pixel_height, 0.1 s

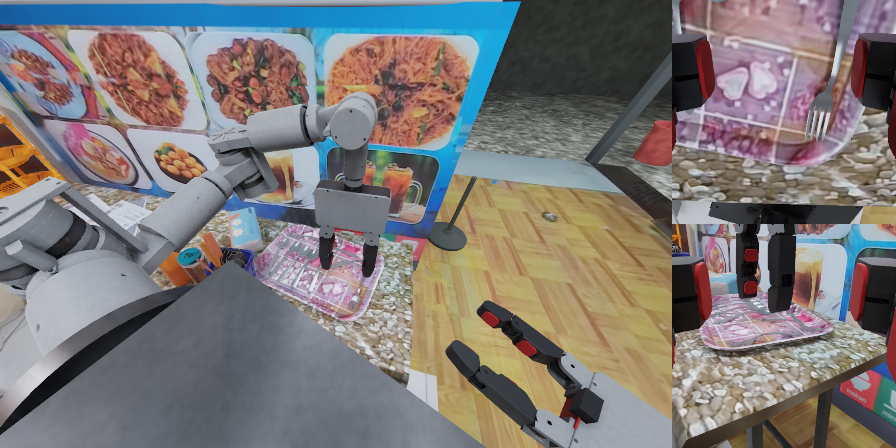R 286 488 199, -63 -1 77, 77 -1 63, 106. L 35 583 431, -1 100 -3, 96 0 -26, 106. Base. Head 35 43. Camera 665, 0 68 73, 100 0 0

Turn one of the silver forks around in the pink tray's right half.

R473329178500500500500 L357269083503496499500 B500500498 E500500
